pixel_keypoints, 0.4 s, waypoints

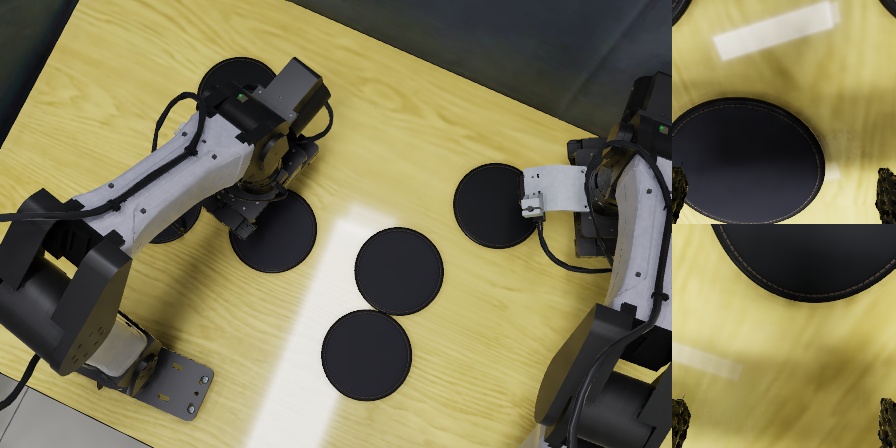R 307 -18 1027, 1 20 98, -2 -98 20, 94. L -88 -41 1040, 0 22 98, 63 -76 17, 94. Camera 1059, 0 -21 -98

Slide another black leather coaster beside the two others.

R779442500752546500745411500 L389421511424402511378517510
